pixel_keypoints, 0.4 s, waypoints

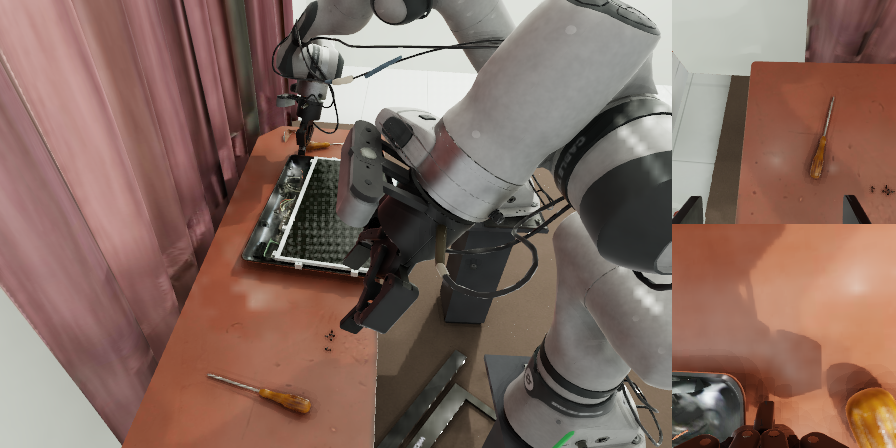R -109 -222 1425, -20 91 35, 20 -31 93, 0. L 14 81 506, -50 64 58, 6 -64 76, 89. Camera 811, 0 -75 -67

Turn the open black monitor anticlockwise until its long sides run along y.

R466348483457406481460403488
